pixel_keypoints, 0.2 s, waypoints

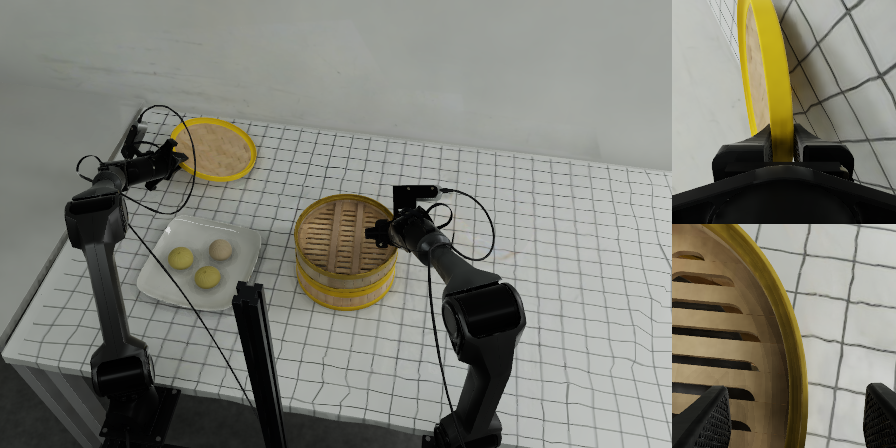R 129 20 1274, -1 6 100, 100 -2 2, 52. L -382 -157 1519, 45 -25 85, -50 72 48, 14. Camera 1137, 0 -64 -77

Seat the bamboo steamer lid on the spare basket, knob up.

R566496480540494480571496483 L311408485345401483347391488
